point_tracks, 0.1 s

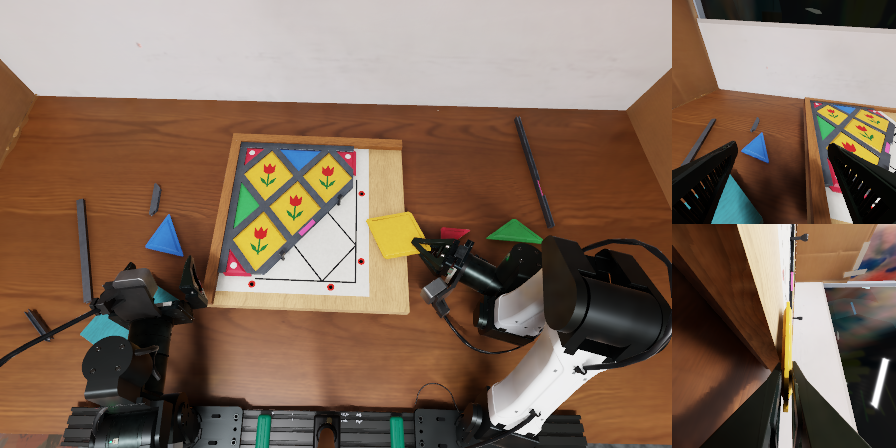R 162 39 720, -84 -45 30, -5 -48 -88, 9. L -286 71 601, -11 -83 54, 99 -12 2, 91. Camera 751, 2 -43 -90
0: (476.8, 273.7, 0.685)
1: (417.4, 247.0, 0.733)
2: (419.6, 240.5, 0.707)
10: (150.2, 340.4, 0.536)
11: (195.8, 262.8, 0.603)
12: (128.0, 271.2, 0.600)

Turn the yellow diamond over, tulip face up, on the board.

0: (479.1, 272.4, 0.674)
1: (419.1, 244.3, 0.719)
2: (420.6, 239.8, 0.701)
10: (150.1, 340.3, 0.536)
11: (195.7, 262.8, 0.603)
12: (127.9, 271.1, 0.600)
